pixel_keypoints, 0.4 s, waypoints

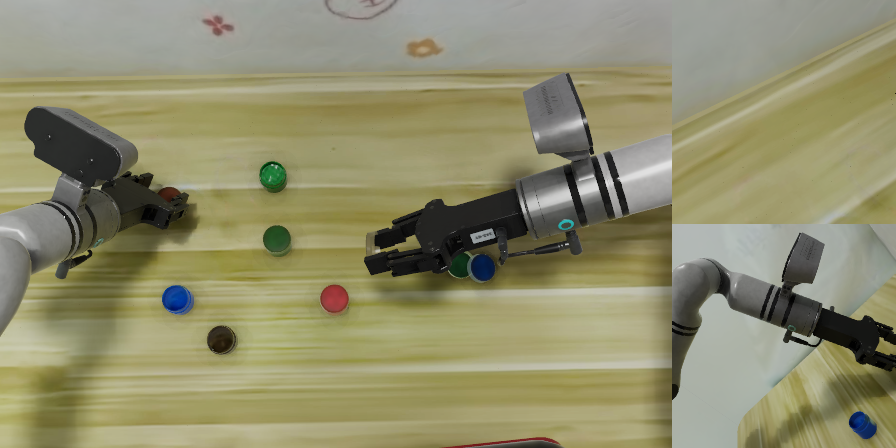R 46 25 664, -90 28 34, 14 -55 82, 34. L -209 -38 823, 24 -22 95, 87 48 -11, 46. Camera 863, 0 -23 -97

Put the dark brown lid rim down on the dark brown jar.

R674480479543543462544508454 L269483500351473500300432500
